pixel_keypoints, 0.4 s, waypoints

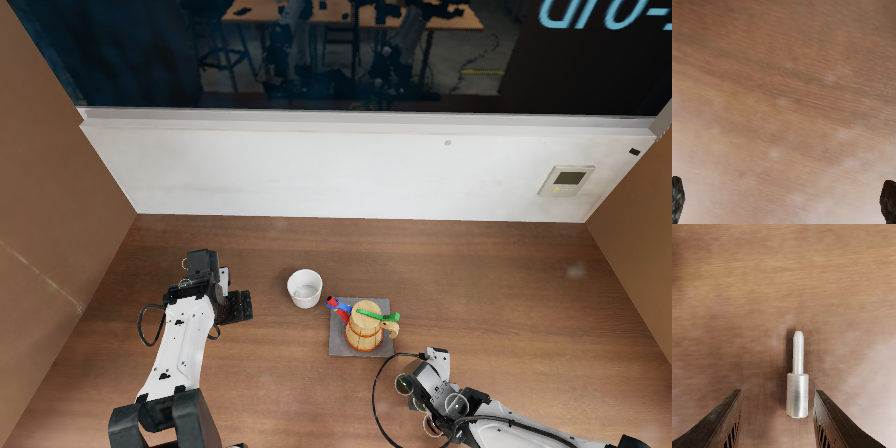R 213 386 804, 6 18 98, 99 14 -8, 33. L -264 215 803, -9 37 92, 97 -17 16, 92. Camera 889, 1 -66 -75

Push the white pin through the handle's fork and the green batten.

R601768521577742518602749516 L378623500416627501364641499
